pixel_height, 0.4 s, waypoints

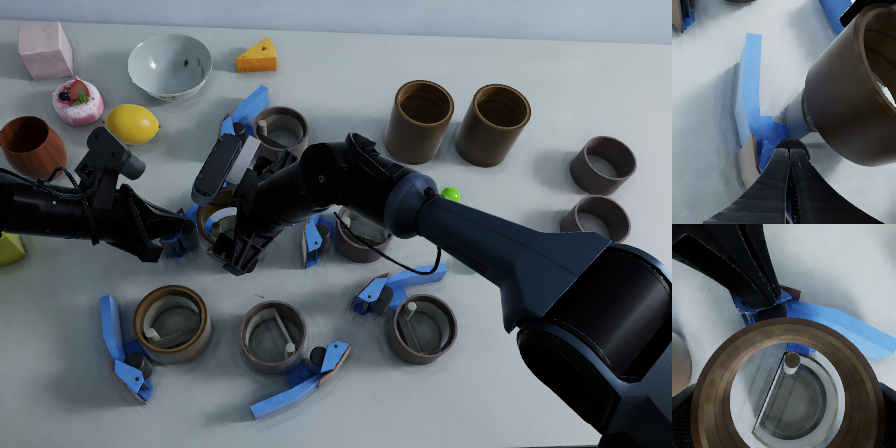R -76 609 318, -53 82 18, 33 0 94, 88. L -159 636 327, 67 68 29, 63 -32 -71, 2. Camera 704, 8 88 46, 100 -9 0

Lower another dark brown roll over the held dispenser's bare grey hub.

R241228079500501500489 L171227060498500502499
